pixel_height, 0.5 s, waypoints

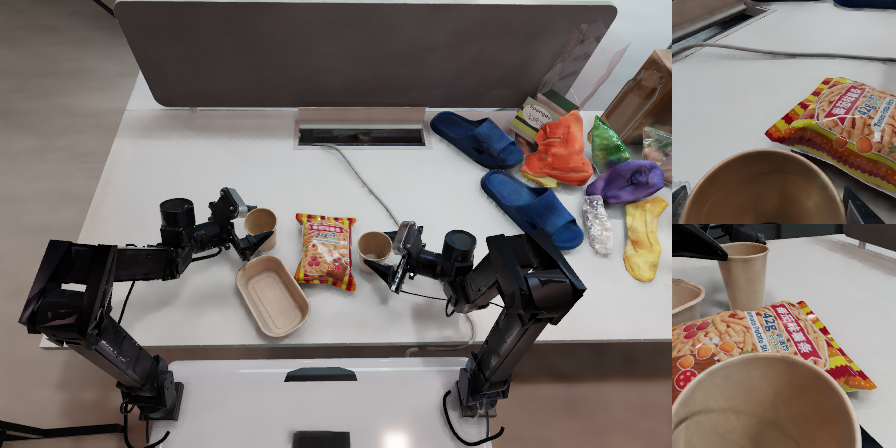R 101 790 424, -90 19 39, 41 2 91, 70. L -157 772 482, 79 33 52, 56 -2 -83, 77. Camera 869, 2 85 53, 100 -2 0

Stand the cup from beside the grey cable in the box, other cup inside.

R376244105500500500498 L258215123500500500498
